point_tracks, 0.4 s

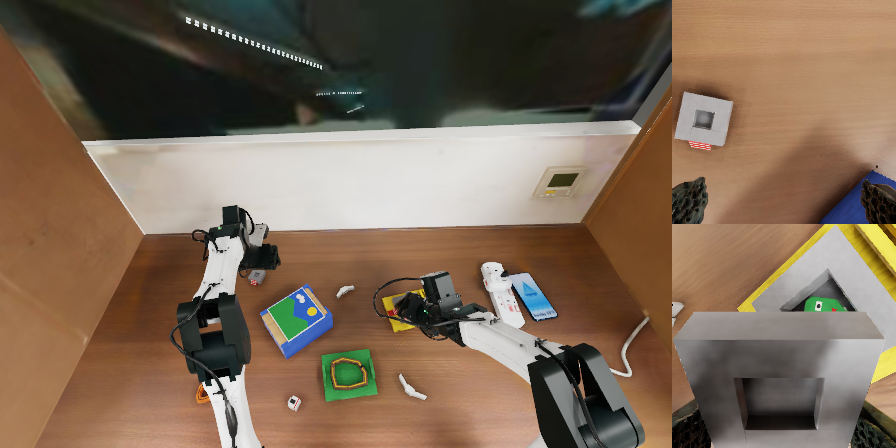R 199 240 871, -26 20 94, 84 54 12, 60. L -206 114 941, 22 33 92, 98 -5 -21, 72. Camera 882, -3 -69 -72
0: (434.0, 316.1, 0.758)
1: (397.5, 305.4, 0.866)
2: (421.4, 320.2, 0.876)
10: (245.9, 253.1, 0.831)
11: (280.1, 262.6, 0.931)
12: (250.9, 263.5, 0.951)

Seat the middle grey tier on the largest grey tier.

0: (428.5, 304.0, 0.770)
1: (399.3, 298.7, 0.885)
2: (418.3, 315.7, 0.880)
10: (231.5, 263.5, 0.879)
11: (262.6, 272.3, 0.985)
12: (235.6, 266.5, 1.002)
